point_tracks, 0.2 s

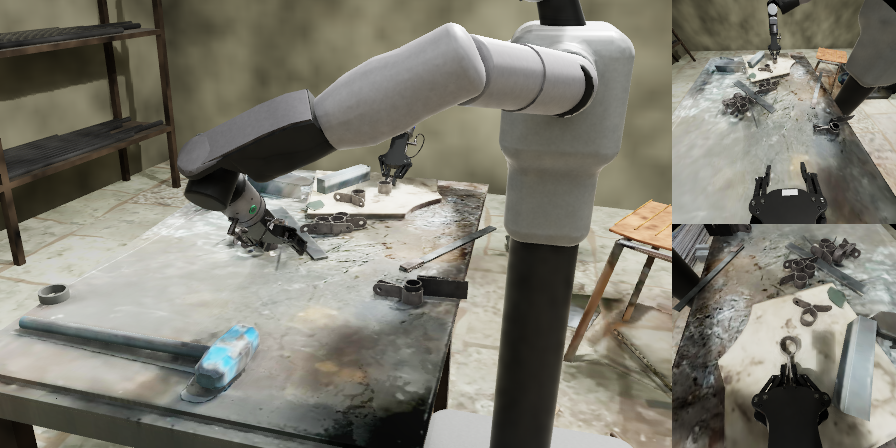R 146 -114 1717, -24 93 -29, -93 -13 36, 12. L -90 37 1074, 29 42 86, 92 14 -37, 56. Camera 565, -1 -93 -37
0: (400.1, 140.8, 1.751)
1: (396.5, 181.6, 1.711)
2: (385.1, 180.4, 1.722)
10: (253.3, 215.2, 0.970)
11: (302.4, 249.5, 1.060)
12: (262.0, 242.8, 1.088)

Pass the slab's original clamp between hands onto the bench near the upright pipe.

0: (400.2, 131.0, 1.741)
1: (394.1, 171.6, 1.703)
2: (386.9, 170.8, 1.710)
10: (253.3, 215.2, 0.970)
11: (302.6, 249.5, 1.060)
12: (261.8, 242.8, 1.088)
